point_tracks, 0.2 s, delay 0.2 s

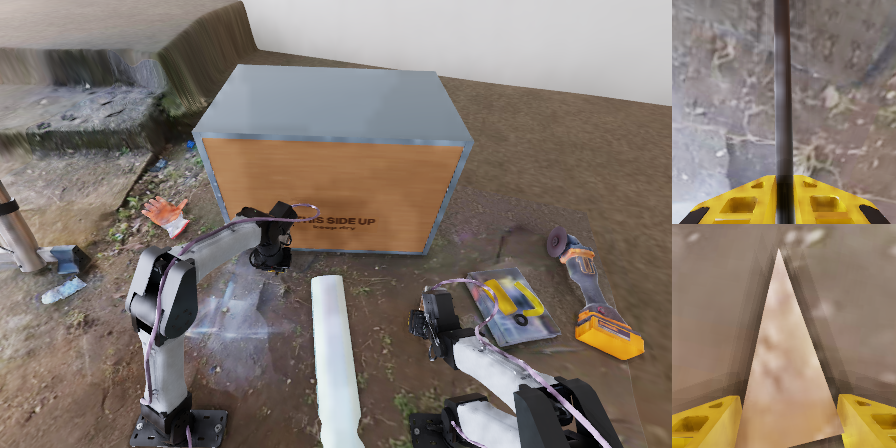R 255 269 823, 9 10 99, 99 10 -10, 49. L -172 131 863, -2 54 84, 100 7 -3, 9. Camera 807, 0 -67 -74
0: (437.3, 330.9, 0.704)
1: (414.1, 318.0, 0.826)
2: (439.4, 321.4, 0.819)
10: (270.5, 249.6, 0.762)
11: (282.3, 268.8, 0.863)
12: (272.8, 268.0, 0.864)

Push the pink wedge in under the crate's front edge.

0: (418.9, 313.4, 0.693)
1: (398.4, 303.1, 0.814)
2: (419.7, 304.9, 0.811)
10: (270.7, 248.7, 0.761)
11: (281.3, 267.0, 0.863)
12: (274.6, 266.5, 0.864)
